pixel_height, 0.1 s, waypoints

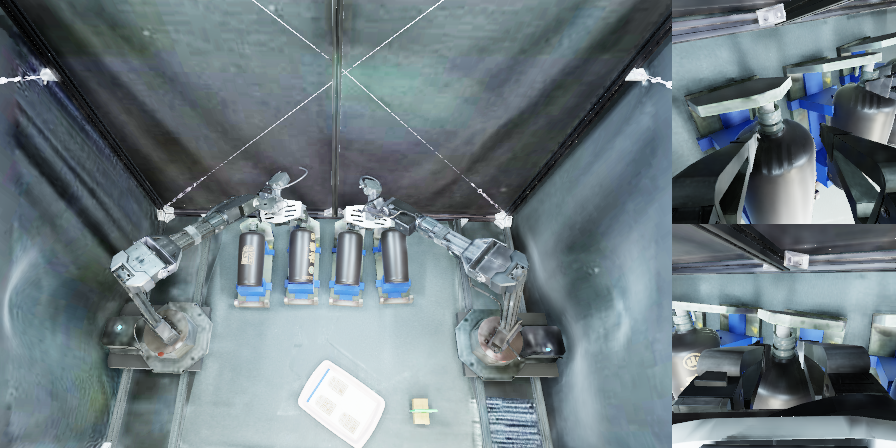R 62 1134 558, -42 88 20, 91 42 6, 23. L -97 1107 560, 55 82 15, 83 -53 -17, 47. Camera 1260, 1 89 45, 100 -1 0

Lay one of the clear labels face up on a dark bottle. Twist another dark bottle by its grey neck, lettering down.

R352227125499501496489 L301223148500500499501
